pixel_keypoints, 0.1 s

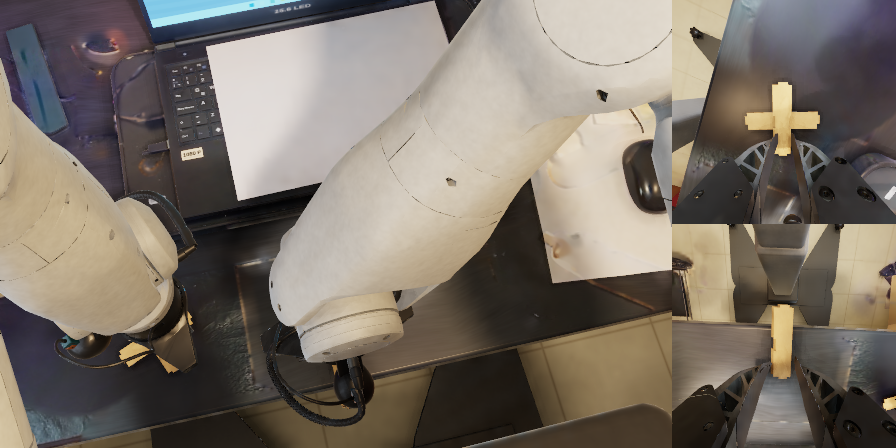R 2 132 787, 0 32 95, -97 22 -7, 35. L -187 115 808, 0 31 95, -59 -77 25, 20. Camera 817, 0 -32 -95

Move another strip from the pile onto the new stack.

R503647494529668495477687494 L308617496327632496343667498
